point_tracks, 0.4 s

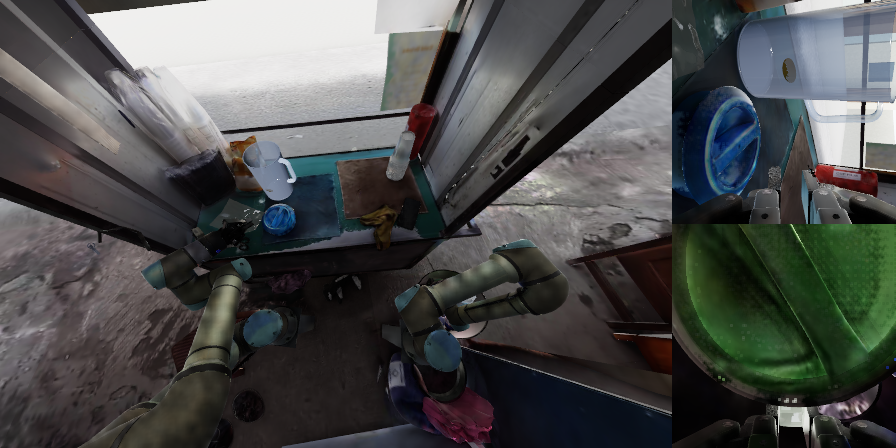R 594 438 1237, -12 44 89, 0 90 -44, 19. L -343 -5 736, 56 -52 64, 17 -69 -71, 17. Camera 1654, -5 -44 -89
0: (437.1, 288.1, 1.131)
1: (425.6, 287.5, 1.246)
2: (426.9, 293.7, 1.229)
10: (219.2, 240.4, 0.660)
11: (247.8, 219.3, 0.723)
12: (249.3, 225.8, 0.750)

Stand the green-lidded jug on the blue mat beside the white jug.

0: (441.6, 287.3, 1.060)
1: (429.3, 288.4, 1.171)
2: (430.1, 291.8, 1.162)
10: (219.1, 240.4, 0.659)
11: (247.7, 219.2, 0.723)
12: (249.3, 225.8, 0.749)
